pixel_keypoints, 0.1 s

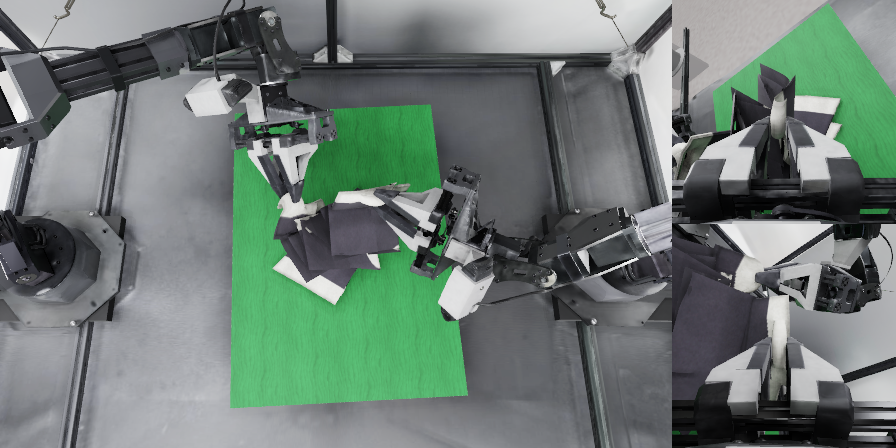R 59 -30 588, -90 -38 22, 16 -75 -64, 11. L -63 -40 610, 13 95 27, -82 -5 58, 12. Camera 799, 0 -29 -96

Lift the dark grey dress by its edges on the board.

R637525512550472479555454493 L439297489447438462459435475
